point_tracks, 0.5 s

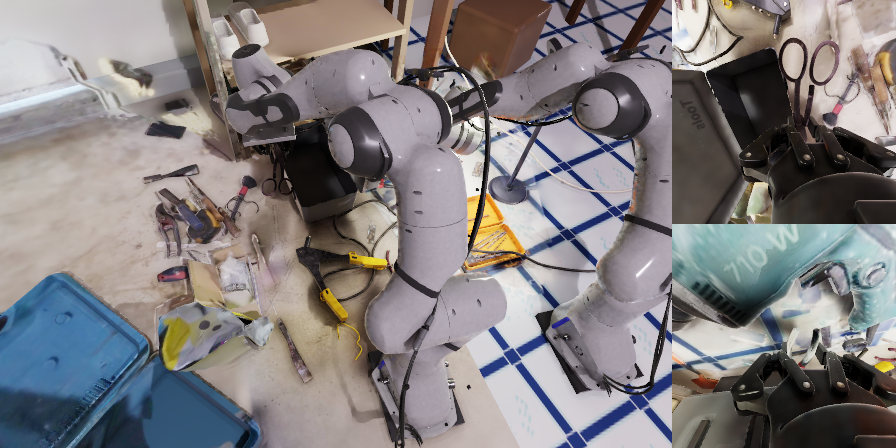R 205 -141 1339, -41 60 69, 17 79 -58, 54. L -167 -193 1230, 10 58 81, -99 14 3, 32. Camera 1056, 0 -58 -81
0: (421.3, 152.5, 1.256)
1: (397.6, 171.2, 1.360)
2: (403.7, 188.3, 1.317)
10: (269.0, 126.2, 1.133)
11: (269.7, 159.1, 1.231)
12: (287.3, 156.5, 1.230)

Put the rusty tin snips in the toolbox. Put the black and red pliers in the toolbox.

0: (421.8, 150.9, 1.248)
1: (399.0, 173.8, 1.341)
2: (401.8, 181.9, 1.321)
10: (271.6, 123.1, 1.128)
11: (276.1, 156.1, 1.224)
12: (283.0, 155.2, 1.224)
